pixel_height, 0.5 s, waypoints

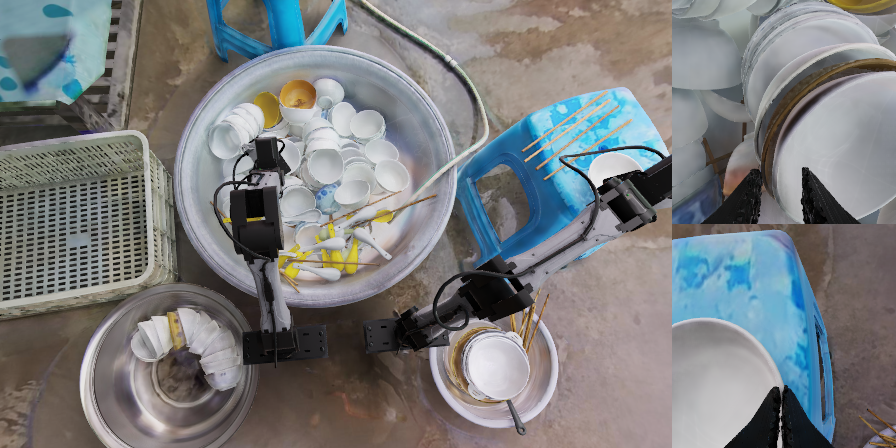R 607 866 297, 59 75 29, 25 18 -95, 4. L -198 1223 519, -15 85 50, 83 -17 53, 24. Camera 1418, 0 96 27, 100 0 0

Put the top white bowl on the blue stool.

R626197551503498503522 L270167195500501500476
